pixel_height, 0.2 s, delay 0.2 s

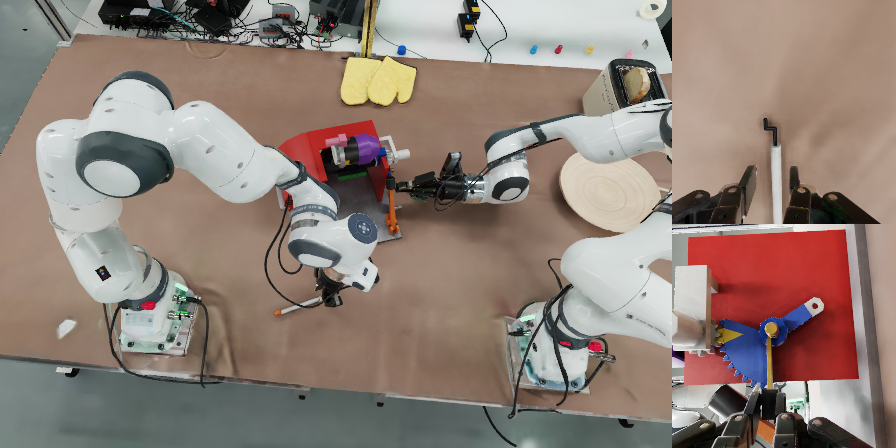R 202 1009 615, -100 -1 -1, -1 100 0, 13. L -29 1066 316, -27 96 -10, 36 0 -93, 28. Camera 1110, 1 90 44, 100 -1 0

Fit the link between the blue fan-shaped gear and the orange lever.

R402189097499500500487 L321295036500500500501
